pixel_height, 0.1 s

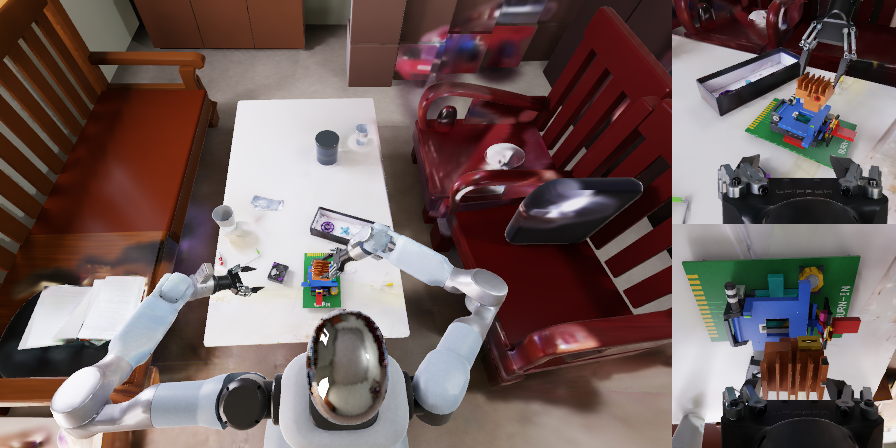R -29 1214 564, -62 78 -1, -1 -2 -100, 70. L -252 1171 507, 71 60 38, 48 0 -88, 78. Camera 1383, 2 85 53, 100 -2 0

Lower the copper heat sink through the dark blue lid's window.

R320266166502500489460 L259278211
